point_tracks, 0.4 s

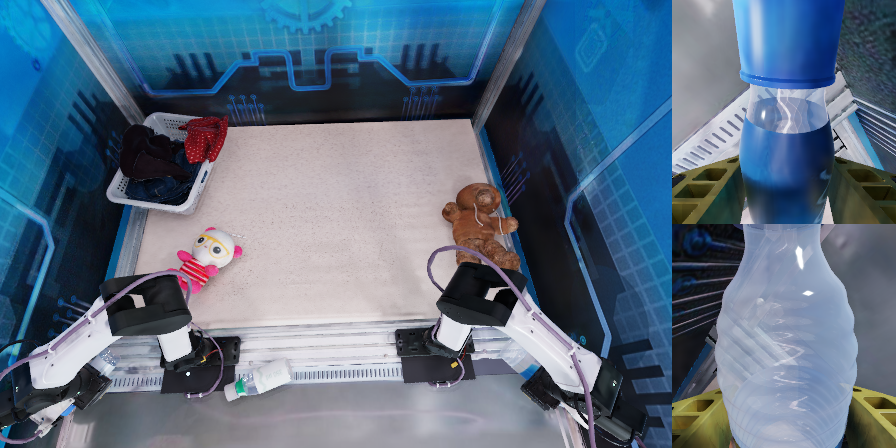R 469 344 801, 23 25 94, -68 73 -3, 63. L -564 354 817, -26 30 92, -79 -61 -2, 46. Camera 978, -1 -46 -89
0: (562.8, 385.3, 0.688)
1: (555.3, 362.4, 0.802)
2: (531.1, 389.7, 0.800)
10: (68.4, 383.7, 0.706)
11: (79.6, 368.8, 0.816)
12: (103.0, 386.0, 0.818)

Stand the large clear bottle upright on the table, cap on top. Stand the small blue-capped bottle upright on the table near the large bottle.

0: (561.5, 383.9, 0.689)
1: (553.7, 361.5, 0.803)
2: (531.0, 387.4, 0.801)
10: (68.6, 383.5, 0.706)
11: (80.7, 369.0, 0.816)
12: (102.3, 385.4, 0.817)
